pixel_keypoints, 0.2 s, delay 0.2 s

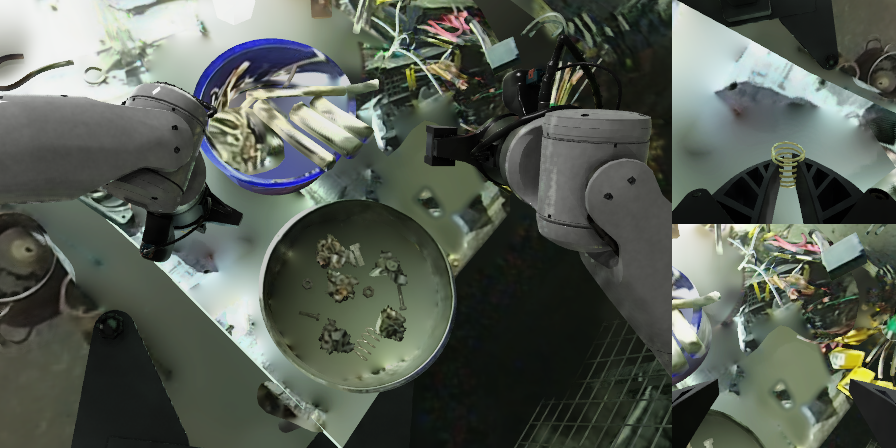R 162 -90 750, -14 -24 96, 99 -1 14, 89. L -192 -6 843, -11 24 96, -95 -30 -3, 16. Camera 852, 13 -32 -94

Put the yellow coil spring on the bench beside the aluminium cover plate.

R683406500596383500683384500 L340460519341494516363503516
